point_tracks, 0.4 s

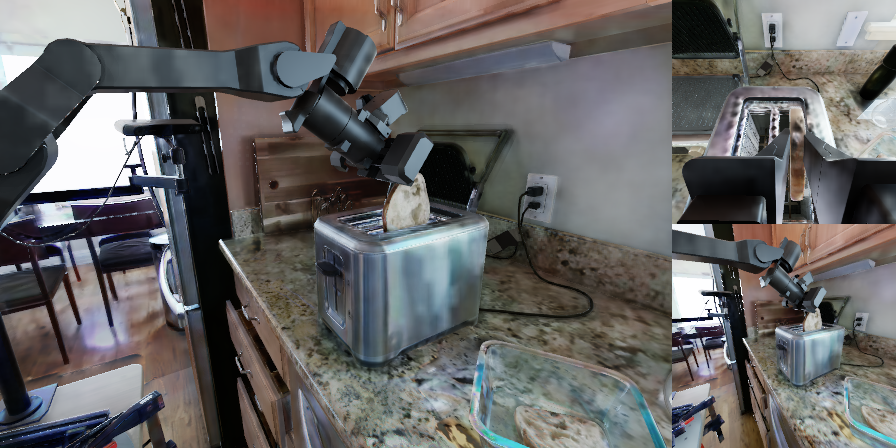R 106 -68 502, 73 43 52, 47 24 -85, 9. Camera 351, -2 -96 -29
0: (349.4, 135.6, 0.439)
1: (398.8, 179.0, 0.514)
2: (410.8, 181.2, 0.489)

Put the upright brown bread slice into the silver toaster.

0: (352.2, 150.2, 0.447)
1: (398.5, 194.2, 0.521)
2: (410.2, 197.2, 0.497)
